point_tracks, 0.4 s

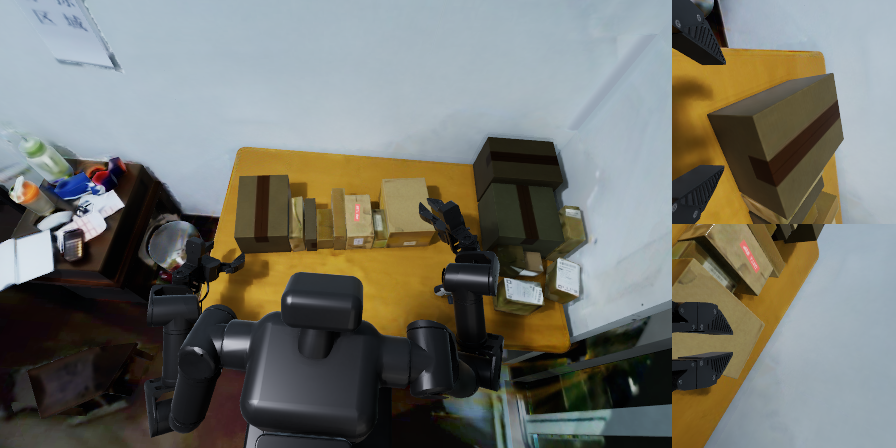R 292 -61 1200, -30 -49 82, 87 -50 2, 22. L -355 81 1256, 27 -36 89, 94 31 -16, 108. Camera 1259, 2 -48 -88
0: (446.6, 223.4, 1.102)
1: (420.9, 208.3, 1.200)
2: (432.1, 201.8, 1.201)
10: (210.3, 264.0, 1.148)
11: (247.8, 254.1, 1.245)
12: (214.0, 241.9, 1.266)

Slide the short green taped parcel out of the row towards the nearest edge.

0: (433.2, 209.5, 1.129)
1: (411.3, 201.6, 1.236)
2: (415.5, 197.3, 1.236)
